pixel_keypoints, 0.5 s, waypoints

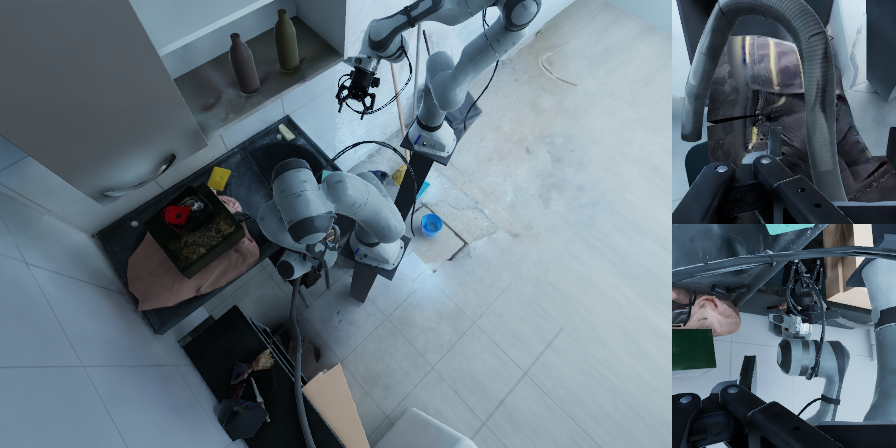R 54 -419 1289, -31 92 24, 93 35 -15, 87. L -77 132 1463, 29 -7 95, 41 91 -5, 67. Camera 1307, 0 -39 -92

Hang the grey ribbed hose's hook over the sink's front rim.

R524293500500333501528347499 L478548552491552548484530547
